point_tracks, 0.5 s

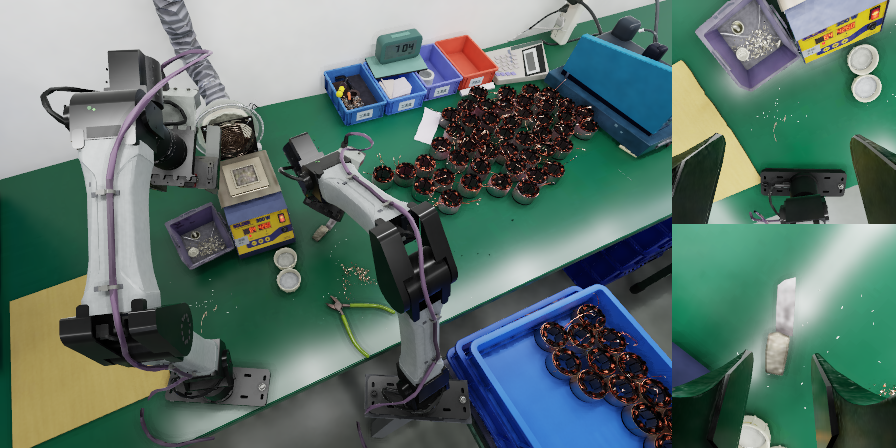R -13 -37 921, 21 1 98, 86 47 -20, 41. L -256 -68 678, 0 6 100, 100 5 0, 87. Camera 852, 2 -53 -85
0: (317.3, 205.0, 0.804)
1: (319.4, 202.2, 0.927)
2: (341.9, 214.2, 0.915)
10: (157.5, 171.1, 0.558)
11: (219.5, 186.4, 0.678)
12: (157.9, 183.1, 0.678)

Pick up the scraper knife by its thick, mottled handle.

0: (310.0, 211.2, 0.834)
1: (314.5, 206.2, 0.957)
2: (336.0, 218.7, 0.944)
